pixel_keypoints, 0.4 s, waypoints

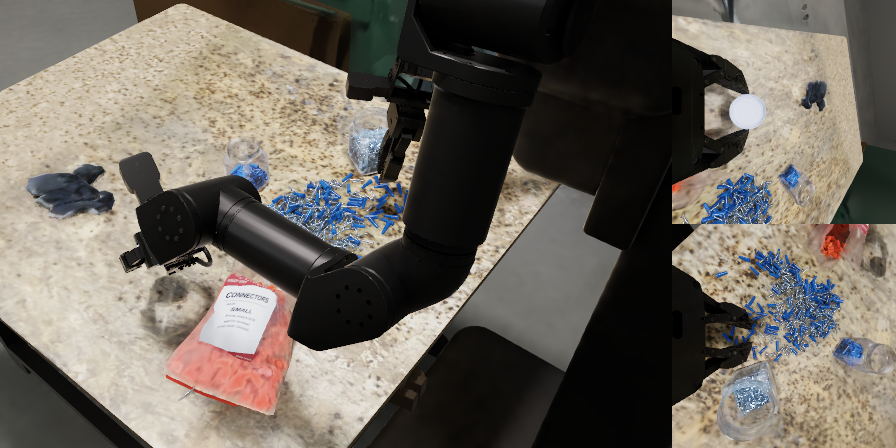R 93 -96 1277, -25 69 68, -4 -71 70, 27. L -301 48 1101, -33 15 93, 85 -37 36, 68. Camera 898, 0 -71 -71

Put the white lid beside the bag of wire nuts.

R566356500 L424523493441525491398539507
